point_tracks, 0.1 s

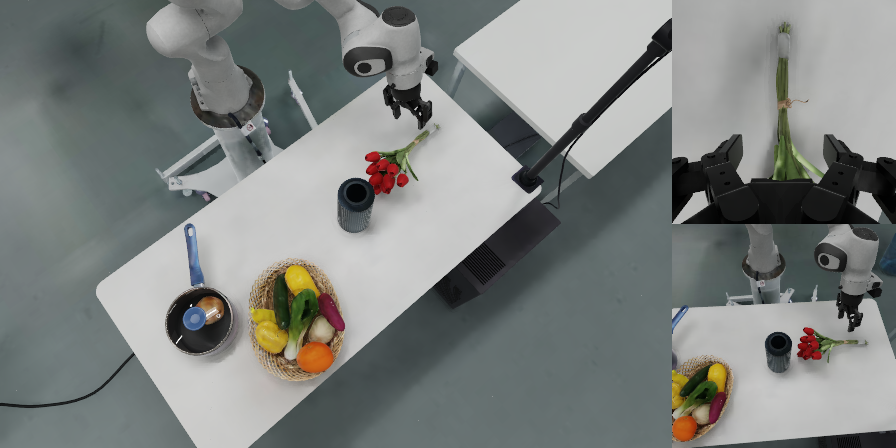R 201 -286 1237, 21 47 86, 76 47 -45, 70. Camera 1251, 0 -31 -95
0: (405.8, 87.5, 1.134)
1: (395.8, 113.7, 1.257)
2: (423.1, 125.6, 1.217)

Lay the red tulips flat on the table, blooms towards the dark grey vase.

0: (404.4, 80.7, 1.112)
1: (394.1, 107.6, 1.235)
2: (421.9, 119.8, 1.196)
